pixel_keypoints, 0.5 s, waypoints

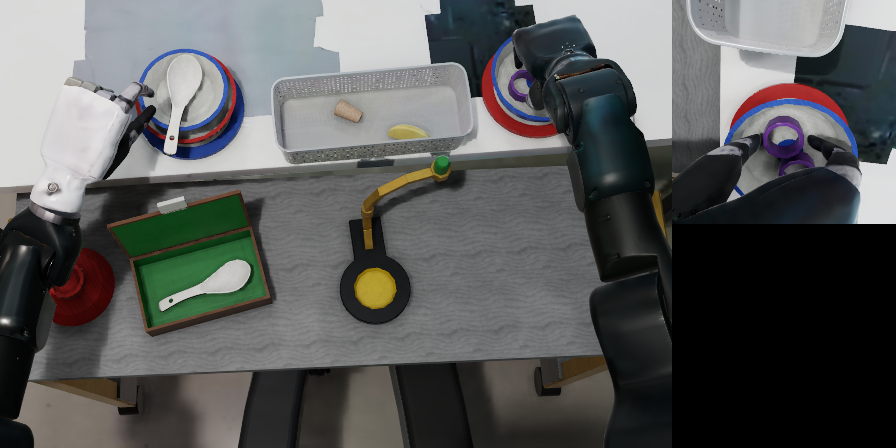R 238 -179 1053, 0 29 96, -21 -94 28, 43, tips -3 86 170, -4 150 178, -13 98 123, -34 102 116, -48 104 110. L -221 -130 964, 39 -38 84, 37 -76 -53, 32, tips 3 119 133, 1 178 138, 10 127 91, 27 127 89, 49 130 87. Camera 1004, 0 -28 -96

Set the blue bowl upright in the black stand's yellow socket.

R713206476698317478681243480t500501500i500499500 L247386527319316525308365523t500500500i500500500
